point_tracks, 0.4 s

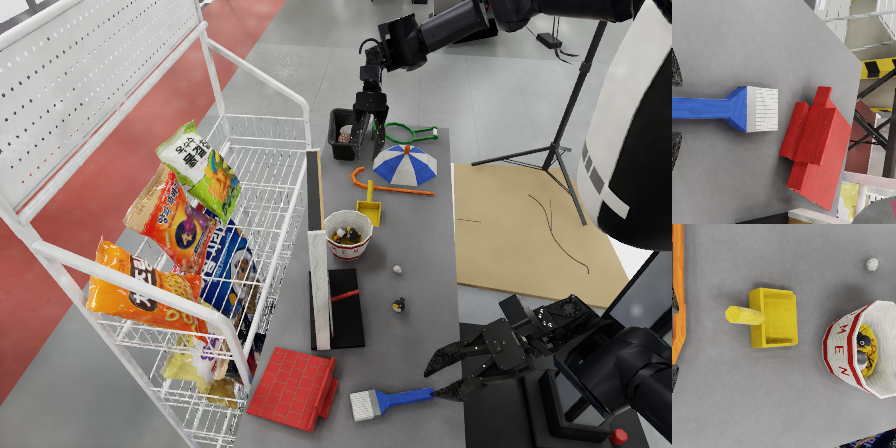R 81 -181 1127, -9 99 10, -99 -10 13, 35. L 169 276 732, -80 52 32, -18 -70 69, 34. Camera 763, -1 -70 -71
0: (370.6, 111.0, 1.116)
1: (376.5, 157.4, 1.124)
2: (356.0, 155.7, 1.131)
10: (496.3, 353.9, 0.694)
11: (427.9, 368.2, 0.751)
12: (438.6, 398.3, 0.713)

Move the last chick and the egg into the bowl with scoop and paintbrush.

0: (373.5, 117.0, 1.113)
1: (379.9, 162.9, 1.112)
2: (359.5, 161.5, 1.118)
10: (496.3, 353.9, 0.694)
11: (428.0, 368.3, 0.751)
12: (438.5, 398.1, 0.713)
